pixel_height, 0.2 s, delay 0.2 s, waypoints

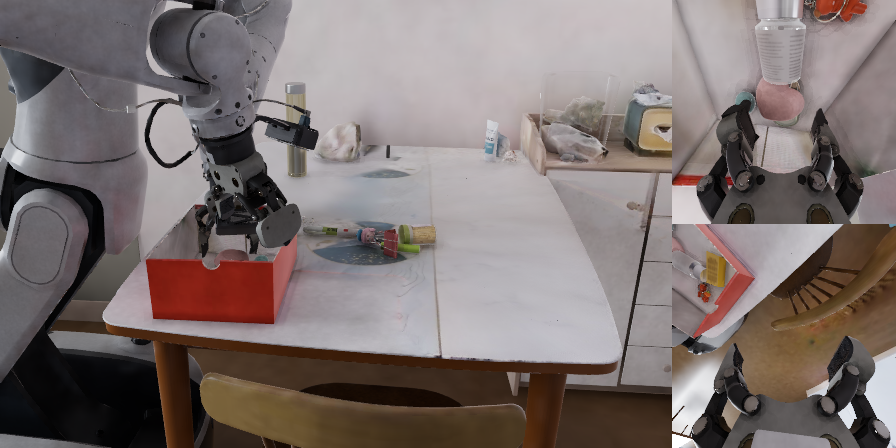R -101 309 782, 19 97 18, 69 0 -73, 119. L -195 472 1102, 0 100 0, -98 0 -18, 77. Camera 512, 0 36 93, 100 0 0

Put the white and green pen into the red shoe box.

R256233203500500500501 L227225090500499500501
